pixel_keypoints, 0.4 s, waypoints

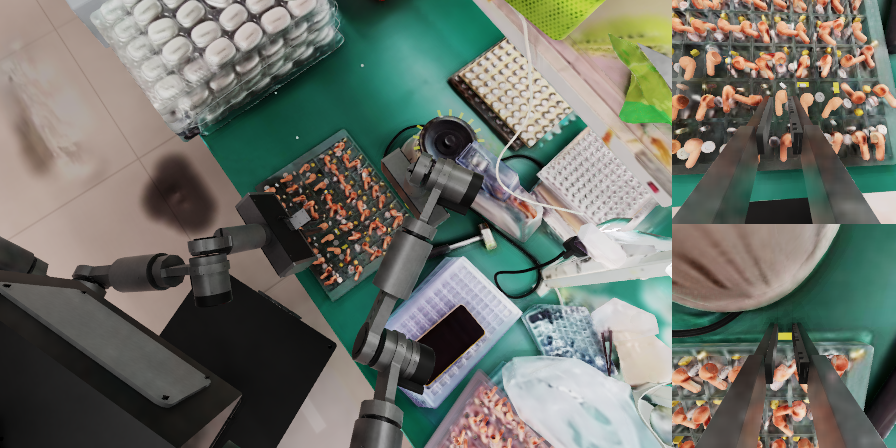R 168 -47 914, 12 12 98, 56 81 -17, 12. L -46 5 864, 48 -8 87, 56 80 -23, 14. Base. Camera 903, 0 -22 -98

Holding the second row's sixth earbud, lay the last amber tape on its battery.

R575452476569461478575475480 L446513500482511501476496499 B500500500
